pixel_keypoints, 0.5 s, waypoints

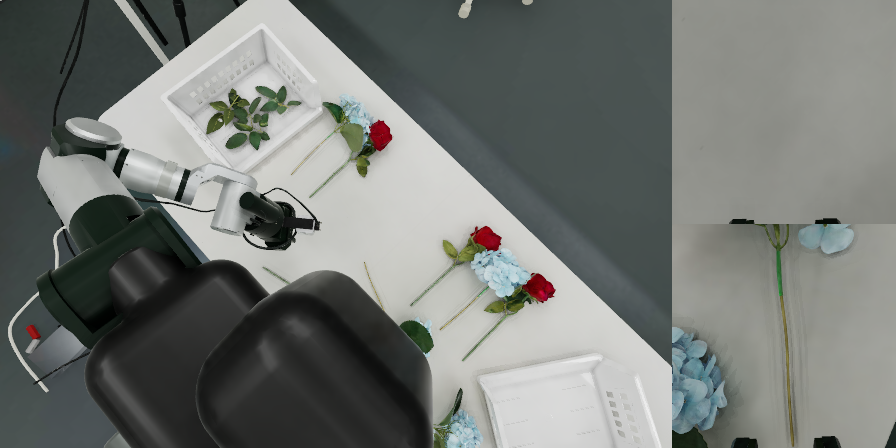R 99 456 845, 43 9 90, -43 90 12, 23. L -119 22 965, 37 28 89, -11 96 -25, 24. Camera 1056, 0 -18 -98

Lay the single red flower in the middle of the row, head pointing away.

R524834500549784500538812501 L396542462423578458432560452
